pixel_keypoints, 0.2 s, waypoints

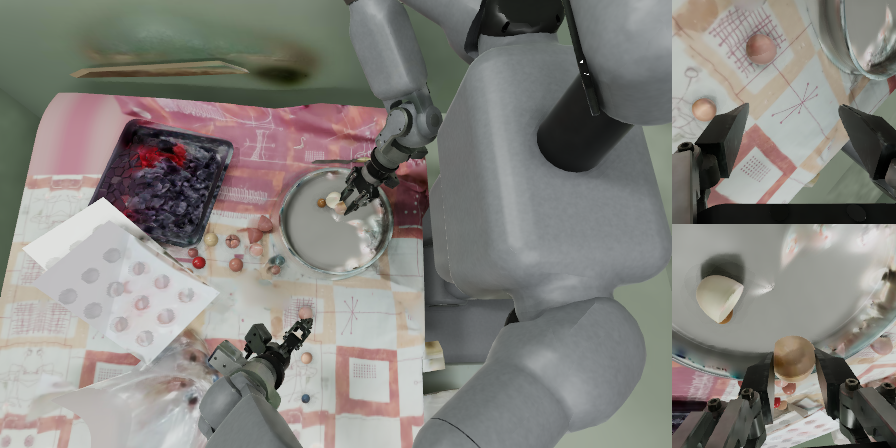R 20 -43 1007, -48 54 69, 41 84 -37, 32. L -76 240 884, 27 -14 95, 56 -78 -27, 68. Camera 1064, 0 -29 -96

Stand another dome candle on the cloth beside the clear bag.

R527439503498482485502491497 L443676517476614506456659517
